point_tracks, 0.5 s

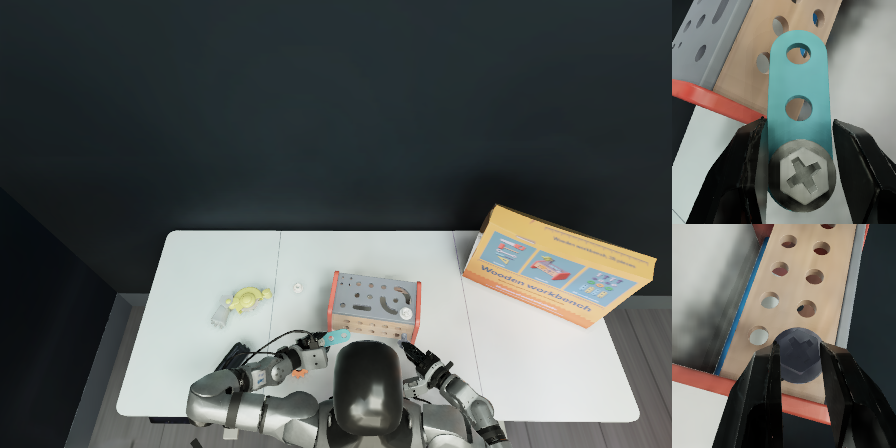R 181 322 1040, -61 -42 67, -24 -70 -67, 21. L -29 309 1055, 70 -21 68, 25 97 4, 34. Camera 1172, -2 -57 -82
0: (442.2, 379.1, 0.960)
1: (406.8, 351.5, 1.054)
2: (404.7, 343.7, 1.026)
10: (289.5, 361.0, 0.974)
11: (327.7, 350.8, 1.056)
12: (322.6, 331.1, 1.054)

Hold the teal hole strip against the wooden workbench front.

0: (442.1, 379.1, 0.960)
1: (406.2, 349.5, 1.047)
2: (405.2, 345.7, 1.033)
10: (316.2, 369.6, 0.985)
11: (353.2, 347.7, 1.052)
12: (352.9, 342.2, 1.042)
